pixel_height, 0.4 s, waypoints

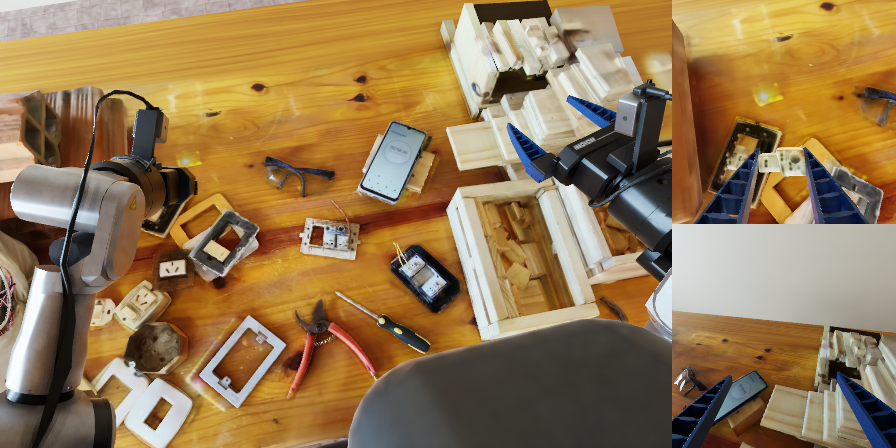R 291 516 376, -44 27 86, 89 2 46, 101. L -277 687 366, 2 82 57, 100 0 -4, 40. Camera 783, 0 92 38, 100 0 0

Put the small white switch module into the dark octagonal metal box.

L158268094499506500460
